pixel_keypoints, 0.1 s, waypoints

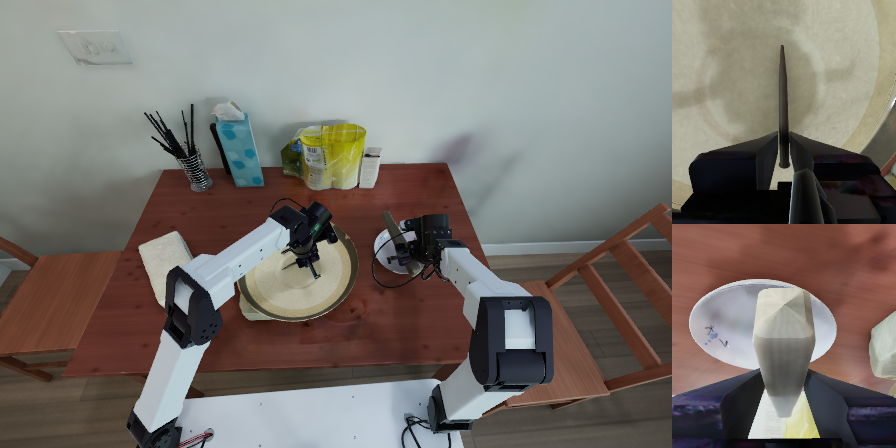R 201 78 871, -17 7 98, -96 22 -18, 31. L -88 93 863, -2 36 93, -43 -85 31, 9. Camera 831, 0 -63 -77

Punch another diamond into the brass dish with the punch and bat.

R591545526576542520569544526 L468531521466548513468558516
